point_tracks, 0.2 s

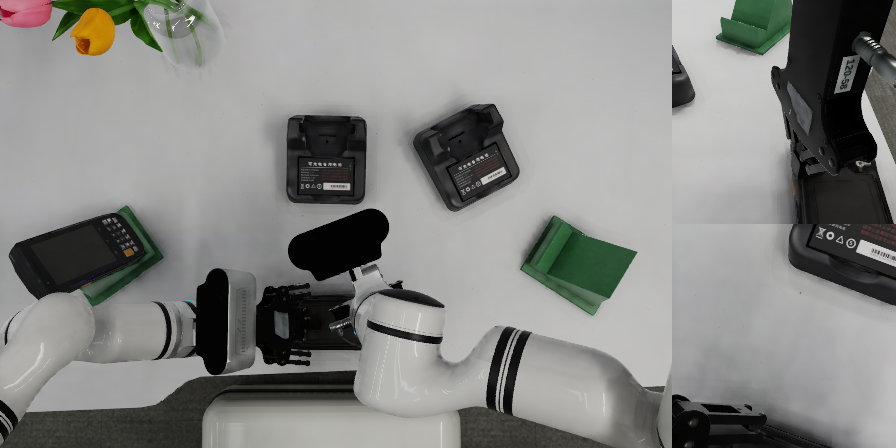R 37 94 836, -4 2 100, 93 -38 4, 0. L -30 121 831, 71 7 70, 1 99 -11, 0. Camera 878, 0 -10 -99
0: (375.3, 311.3, 0.716)
1: (358.3, 304.3, 0.836)
2: (373.5, 298.0, 0.837)
10: (230.0, 327.2, 0.747)
11: (311.0, 332.1, 0.830)
12: (310.9, 315.4, 0.833)

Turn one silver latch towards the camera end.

0: (374.8, 312.2, 0.719)
1: (358.0, 305.2, 0.839)
2: (373.1, 298.9, 0.839)
10: (229.3, 328.1, 0.750)
11: (309.6, 332.8, 0.833)
12: (309.5, 316.2, 0.835)
